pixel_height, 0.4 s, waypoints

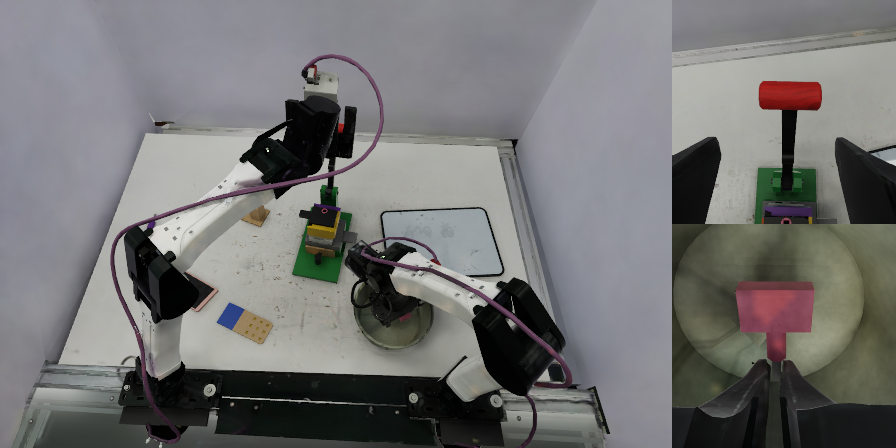R 123 888 314, 26 96 8, 39 -3 -92, 6. L -18 611 617, 16 35 92, 99 0 -17, 78. Camera 935, 1 84 54, 100 -1 0

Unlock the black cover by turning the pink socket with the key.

R387313068502499503494 L326131329502500499501
